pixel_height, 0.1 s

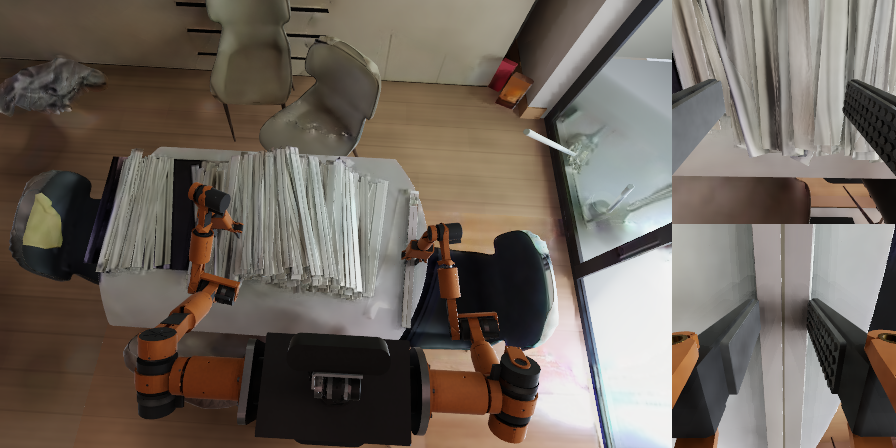R 321 1432 425, 0 100 1, 99 1 -14, 31. L -358 1235 458, 1 100 -1, 100 -1 -4, 73. Camera 1463, 2 93 38, 100 -2 0

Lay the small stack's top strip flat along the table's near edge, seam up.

R411261037500500500493 L227235228500500500500
